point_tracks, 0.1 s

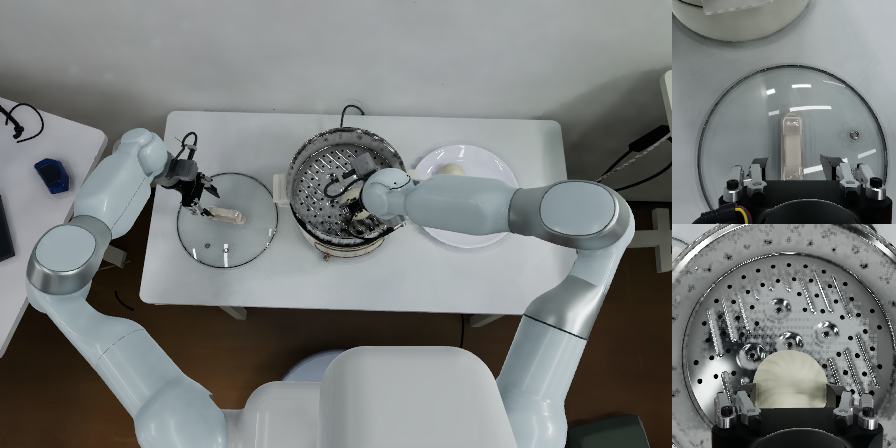R 53 -51 1232, -16 3 99, 87 -46 15, 70. L -320 -48 1322, 30 36 88, -19 93 -31, 55. Camera 1345, -1 -32 -95
0: (368.7, 199.6, 1.114)
1: (341.7, 211.7, 1.225)
2: (373.7, 194.9, 1.239)
10: (188.6, 186.4, 1.216)
11: (210.4, 218.9, 1.310)
12: (218.0, 192.7, 1.334)

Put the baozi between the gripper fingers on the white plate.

0: (372.7, 189.0, 1.068)
1: (344.3, 201.5, 1.180)
2: (376.7, 184.7, 1.193)
10: (188.6, 186.3, 1.216)
11: (210.4, 218.9, 1.310)
12: (217.9, 192.6, 1.334)
